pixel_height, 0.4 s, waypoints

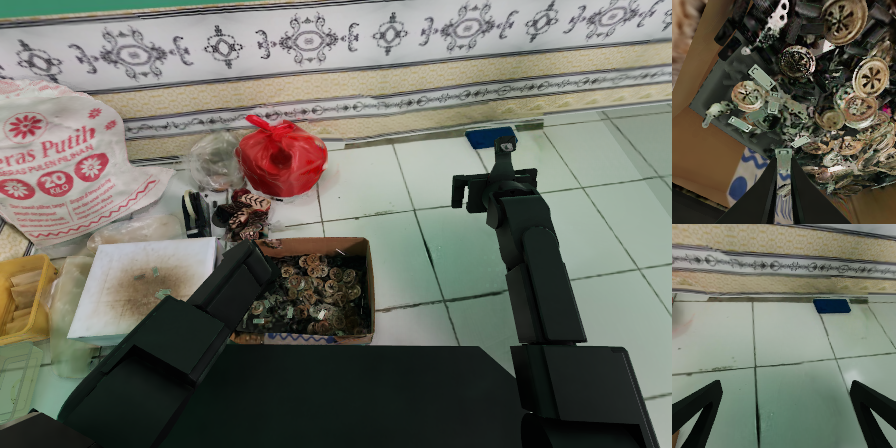R 305 483 392, 10 52 85, 99 -17 -1, 99. L -165 721 222, 11 98 -14, 76 0 64, 10. Base. Camera 835, 1 86 50, 100 -1 0

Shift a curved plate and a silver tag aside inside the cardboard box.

R482179351500500500499 L248276161504505501498 B500500500
